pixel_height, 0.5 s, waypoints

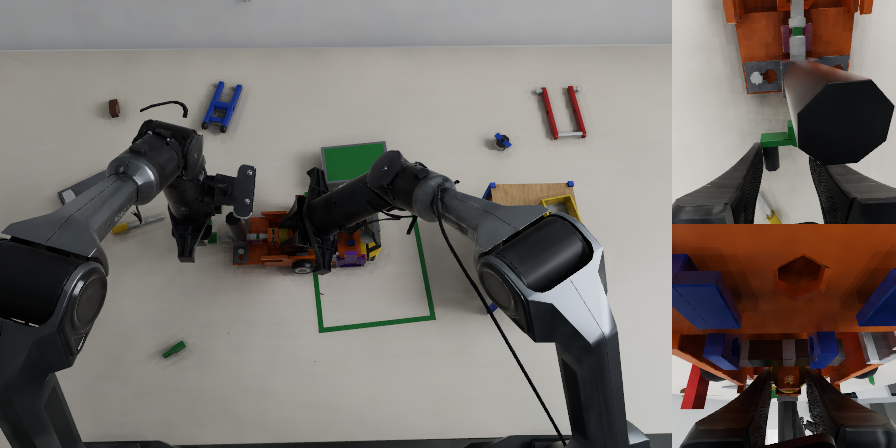R -72 813 342, -69 72 -5, 6 0 -100, 30. L -207 802 349, -5 100 -3, 0 -3 -100, 39. Camera 850, 0 91 41, 100 0 0

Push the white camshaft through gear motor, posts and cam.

R289235037500500500470 L209229049502500500461
